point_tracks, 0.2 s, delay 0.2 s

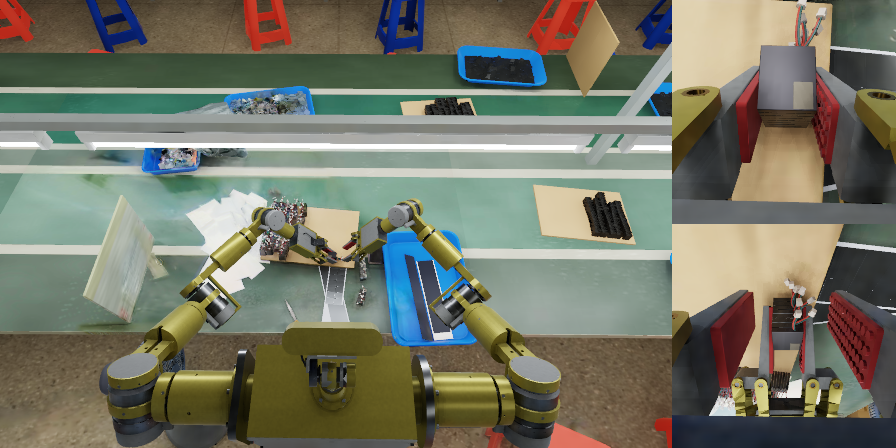R 40 106 1478, -56 44 70, -1 84 -54, 43. L -14 123 1508, 64 42 64, -2 84 -54, 23. Camera 1369, 0 -54 -84
0: (367.3, 239.5, 1.394)
1: (346.9, 245.7, 1.494)
2: (347.0, 260.8, 1.461)
10: (310.1, 244.5, 1.431)
11: (332.1, 262.3, 1.496)
12: (332.3, 251.9, 1.519)

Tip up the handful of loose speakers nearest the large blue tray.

0: (367.3, 239.5, 1.394)
1: (347.0, 245.8, 1.494)
2: (347.0, 260.8, 1.461)
10: (310.6, 245.1, 1.433)
11: (332.7, 262.2, 1.499)
12: (332.9, 253.1, 1.519)
